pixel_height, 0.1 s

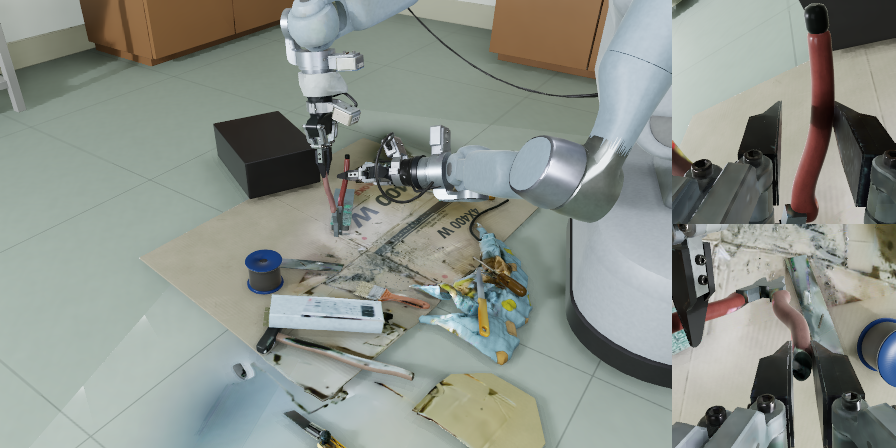R -25 585 1093, 5 98 -21, -45 -16 -88, 11. L 18 626 1148, -83 31 47, 56 49 67, 25. Camera 791, 0 55 84, 100 0 0

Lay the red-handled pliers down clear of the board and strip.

R324166210501502498489 L347175167505495501499
